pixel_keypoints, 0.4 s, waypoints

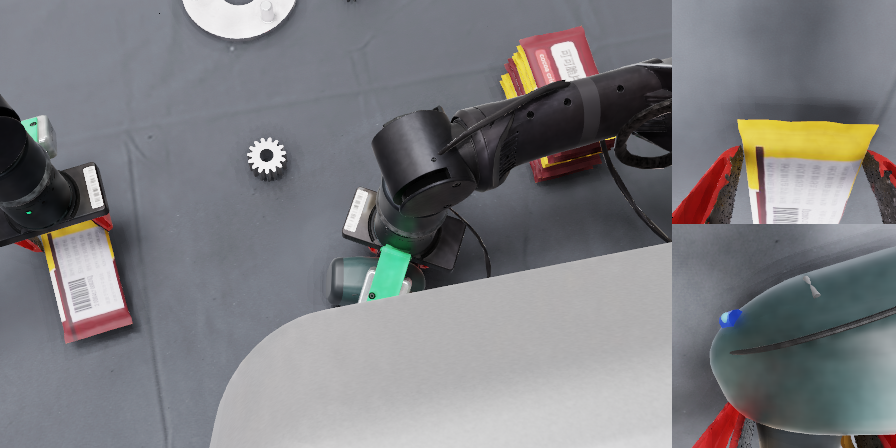R 68 26 784, -1 33 95, -95 -30 9, 45. L -268 10 762, 1 35 94, 95 -30 10, 66. Camera 785, 0 -28 -96

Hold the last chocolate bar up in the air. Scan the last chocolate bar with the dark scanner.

R575437445568526450550513446 L264374442307336449271379464
